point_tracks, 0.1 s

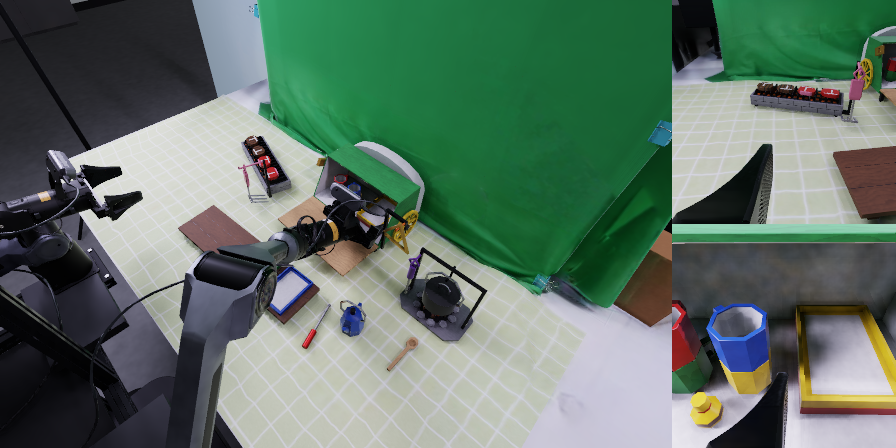R 74 -13 850, 66 -21 72, 70 54 -48, 84. L -464 -89 782, 71 -38 59, 68 57 -46, 100. Camera 698, 0 -66 -75
0: (333.7, 229.9, 0.764)
1: (351.4, 207.5, 0.875)
2: (383.4, 230.5, 0.826)
10: (61.5, 202.2, 0.711)
11: (136.9, 198.3, 0.754)
12: (114.5, 170.0, 0.809)

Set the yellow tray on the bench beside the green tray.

0: (335.9, 228.7, 0.767)
1: (353.4, 206.6, 0.878)
2: (385.4, 229.9, 0.828)
10: (61.5, 202.2, 0.710)
11: (136.9, 198.2, 0.754)
12: (114.5, 170.0, 0.809)
